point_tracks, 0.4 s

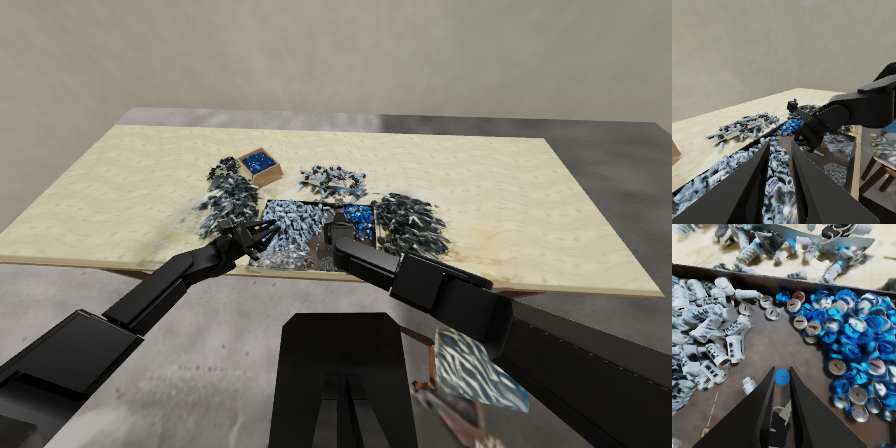R 11 19 679, -3 -10 99, 100 -5 3, 16. L -170 5 518, 81 -51 28, 58 71 -39, 23. Base. Camera 614, 0 -50 -87
0: (340.9, 234.1, 0.559)
1: (334.1, 229.4, 0.678)
2: (343.9, 228.9, 0.679)
10: (232.4, 249.7, 0.485)
11: (278.1, 231.4, 0.509)
12: (270.9, 220.1, 0.526)
base: (0.000, 0.000, 0.000)

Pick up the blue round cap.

0: (340.9, 234.1, 0.559)
1: (336.2, 229.3, 0.678)
2: (341.8, 229.0, 0.679)
10: (232.3, 249.6, 0.485)
11: (278.1, 231.5, 0.509)
12: (270.7, 219.9, 0.526)
